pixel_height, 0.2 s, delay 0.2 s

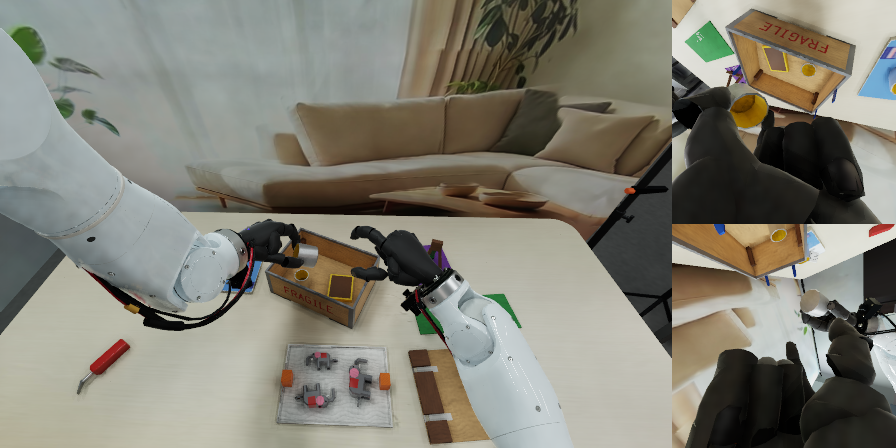R 40 461 387, -96 25 8, 4 42 -90, 53, tips -20 -119 200, -16 -184 196, -20 -127 109, -5 -129 101, 11 -125 93. L -89 491 409, 81 59 2, -22 28 93, 42, tips -31 107 193, -30 159 187, -33 122 110, -15 126 104, -3 128 97. Camera 704, -1 70 72, 100 1 0

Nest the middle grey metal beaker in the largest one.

R358254244500500500503t501500500i500501500m500500500r500500500l500500500 L276245215497498534484t499501500i500500500m500500500
